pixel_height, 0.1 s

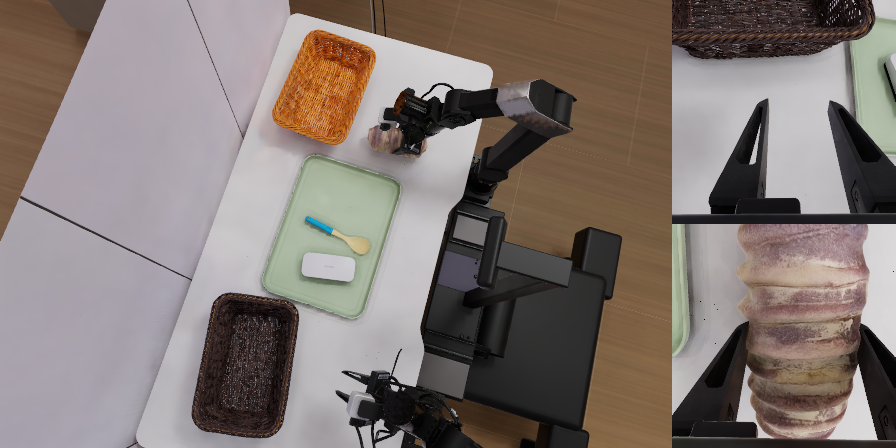R 181 1205 510, -37 93 9, 22 0 97, 63. L 35 1077 -76, -76 56 33, 28 -18 94, 37. Camera 1260, 2 97 23, 100 -2 0

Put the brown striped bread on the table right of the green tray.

R402141029500501499486 L322342173491505479498
